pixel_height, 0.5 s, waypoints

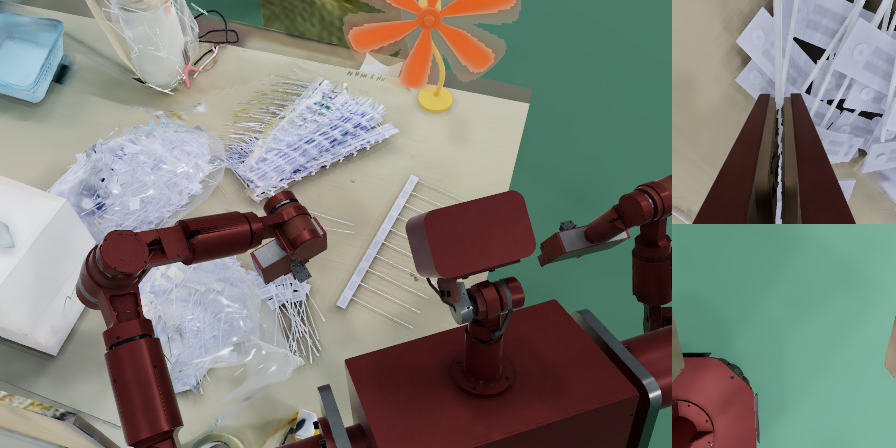R 473 1101 640, -10 97 24, 96 3 27, 74. L -87 1099 600, 1 99 10, -84 7 -54, 1. Camera 1161, 0 84 55, 100 0 0

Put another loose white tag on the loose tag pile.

R560256060500500500500 L294276061499507500499
